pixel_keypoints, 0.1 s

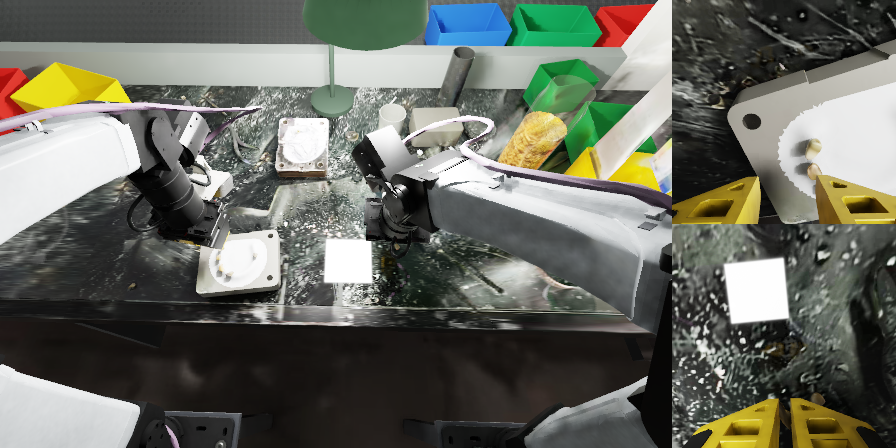R 96 8 573, 3 17 98, 100 8 -5, 5. L -218 28 537, 0 52 86, 98 16 -10, 26. Camera 559, -1 -49 -87

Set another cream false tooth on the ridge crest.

R539489440529508453541511452 L312468459363534468335525471
